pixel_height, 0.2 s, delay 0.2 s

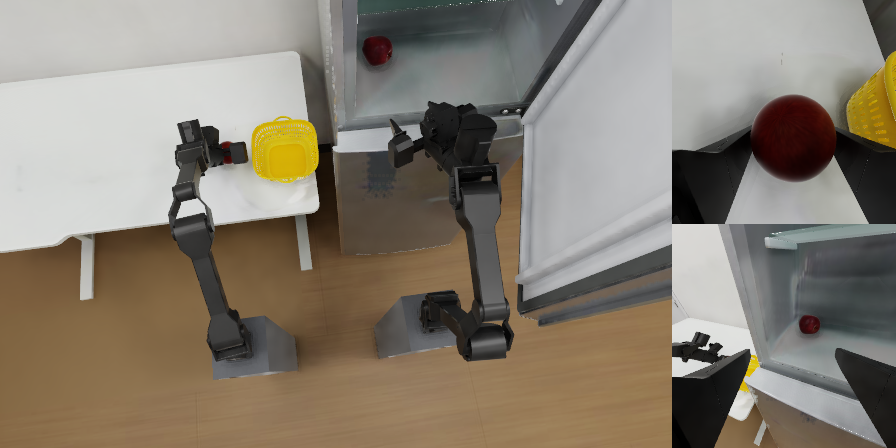R 154 745 484, -45 29 85, 89 2 46, 86. L -334 1176 627, 21 81 54, 97 -24 -1, 66. Camera 1224, 0 95 32, 100 0 0

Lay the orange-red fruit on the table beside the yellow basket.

R413115478 L230155040500499500495
